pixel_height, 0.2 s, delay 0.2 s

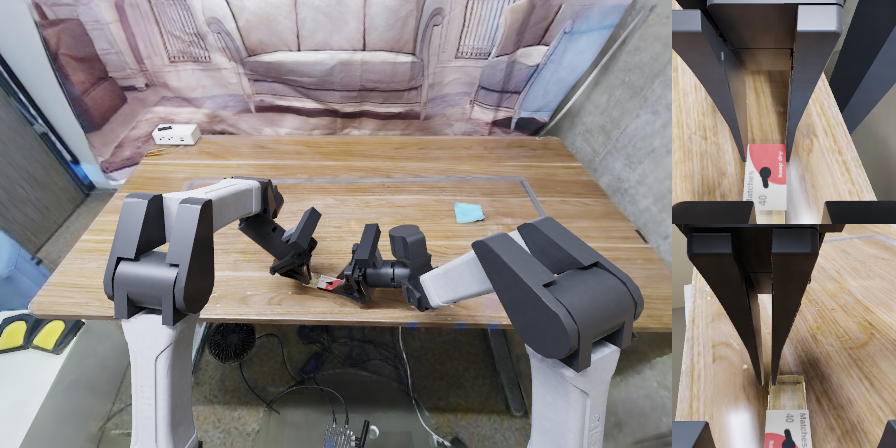R -1 612 388, -90 35 26, 29 2 96, 29. L -76 597 396, 68 70 -21, -28 -1 -96, 8. Camera 626, -1 73 69, 100 1 0

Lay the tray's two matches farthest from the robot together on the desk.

R339285014500500500471 L307273033500500500492
